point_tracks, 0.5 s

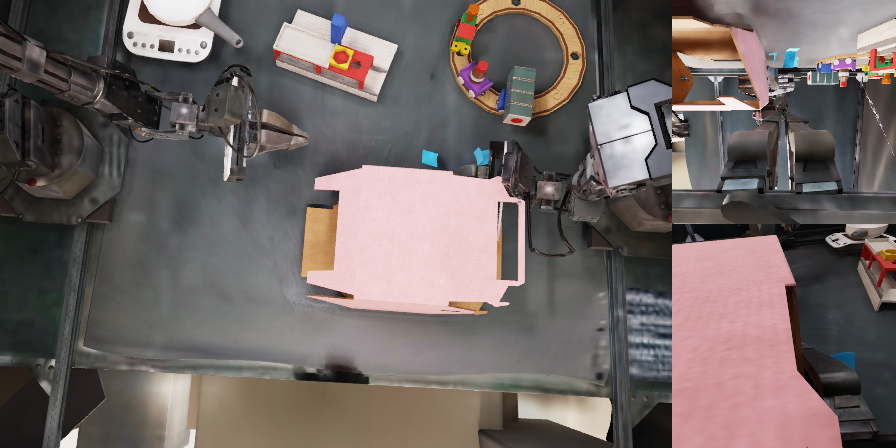R 157 -61 915, -97 -9 22, 15 -95 26, 4. L -52 -127 854, 96 11 26, 6 -98 19, 0. Camera 928, 1 -20 -98
0: (513.3, 191.6, 0.889)
1: (434.0, 192.9, 0.912)
2: (435.5, 178.5, 0.919)
10: (219.1, 125.1, 0.823)
11: (301.6, 131.5, 0.856)
12: (300.6, 144.3, 0.852)

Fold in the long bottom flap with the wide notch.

0: (513.1, 192.2, 0.888)
1: (433.7, 192.4, 0.909)
2: (434.9, 180.5, 0.914)
10: (219.1, 125.2, 0.823)
11: (301.7, 131.6, 0.856)
12: (300.7, 144.4, 0.852)
